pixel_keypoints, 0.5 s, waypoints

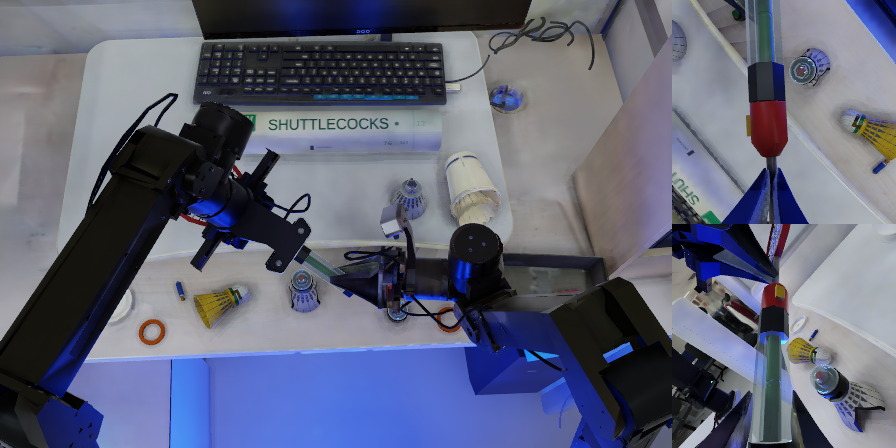R 6 73 827, -99 -2 11, 11 -31 94, 26. L -103 1 808, 28 25 93, -57 82 -5, 7. Camera 909, -1 -43 -90

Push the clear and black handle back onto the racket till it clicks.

R594586501506586516507577487 L382461501421511500429493499
